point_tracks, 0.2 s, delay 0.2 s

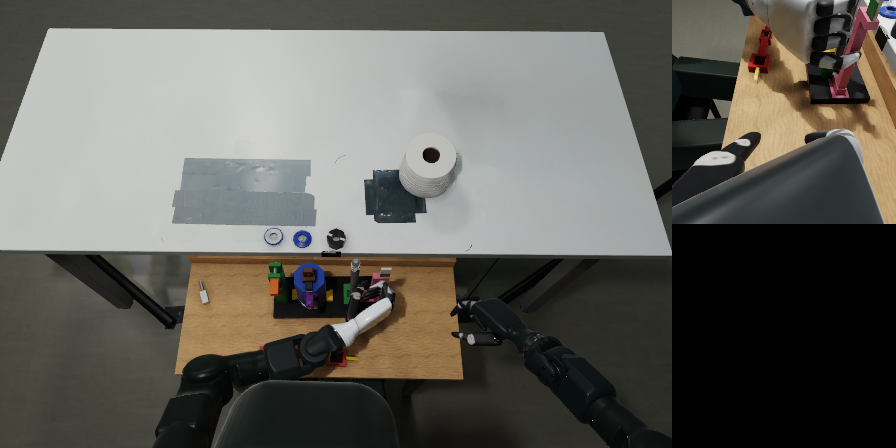R 257 218 1095, -85 22 48, 1 -90 44, 35, tips -17 86 195, -10 135 187, -19 101 133, -40 110 125, -61 122 120. L 90 137 1170, 2 -54 84, 100 2 -1, 27, tips 61 95 162, 53 156 157, 50 112 118, 72 114 107, 94 120 97. Camera 1145, 0 -44 -90
0: (509.2, 316.4, 1.037)
1: (454.6, 336.1, 1.083)
2: (452.4, 311.5, 1.107)
3: (-0.017, 0.086, 0.195)
4: (-0.010, 0.135, 0.187)
5: (-0.019, 0.101, 0.133)
6: (-0.040, 0.110, 0.125)
7: (-0.061, 0.122, 0.120)
10: (377.1, 318.7, 1.069)
11: (384.5, 283.0, 1.169)
12: (364.4, 282.5, 1.170)
13: (0.061, 0.095, 0.162)
14: (0.053, 0.156, 0.157)
15: (0.050, 0.112, 0.118)
16: (0.072, 0.114, 0.107)
17: (0.094, 0.120, 0.097)

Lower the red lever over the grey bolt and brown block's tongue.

0: (509.3, 316.5, 1.037)
1: (454.8, 337.4, 1.081)
2: (452.3, 310.2, 1.108)
3: (-0.017, 0.087, 0.194)
10: (373.9, 334.1, 1.048)
11: (385.0, 296.3, 1.147)
12: (362.2, 296.0, 1.151)
14: (0.053, 0.155, 0.157)
